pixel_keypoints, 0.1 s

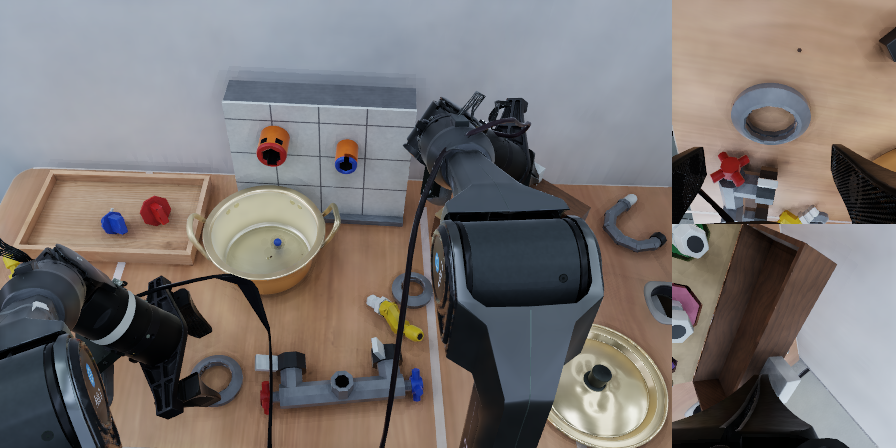R 249 -61 779, 63 14 76, 19 -98 2, 0. L -158 164 707, 44 48 76, -25 -75 61, 87. Camera 702, 0 -64 -77

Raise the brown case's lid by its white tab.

R648395493686434496688412496 L298654500363647502373772498
